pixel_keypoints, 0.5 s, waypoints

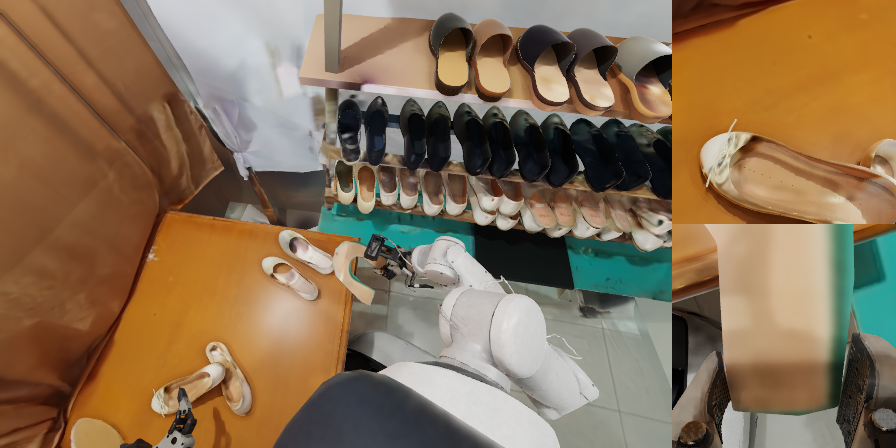R 134 120 883, -54 13 83, 41 -82 39, 56. L -400 419 624, -72 -49 49, 66 -69 29, 120. Camera 953, 0 -42 -91

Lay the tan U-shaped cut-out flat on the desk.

R513566416492589430492572413
